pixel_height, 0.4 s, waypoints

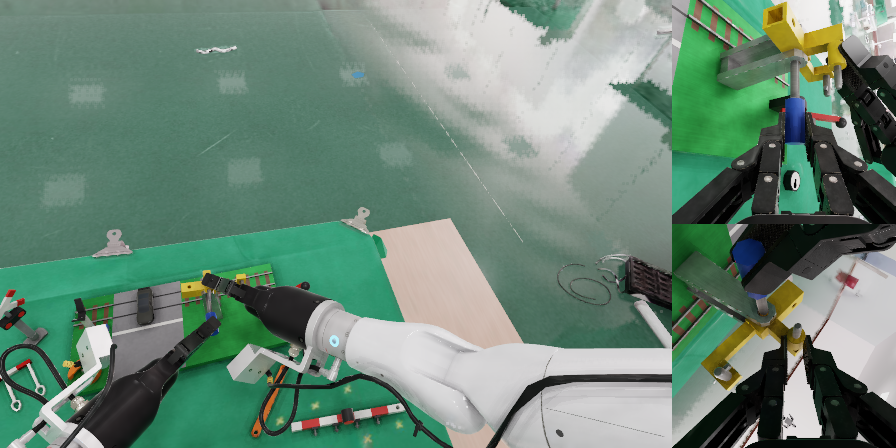R -149 595 344, -77 41 49, -54 -82 -16, 14. L -148 633 282, 37 42 83, 51 -84 19, 16. Camera 742, 7 77 63, 100 -9 0

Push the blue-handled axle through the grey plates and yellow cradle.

R214282147498502500486 L209325109499501501484
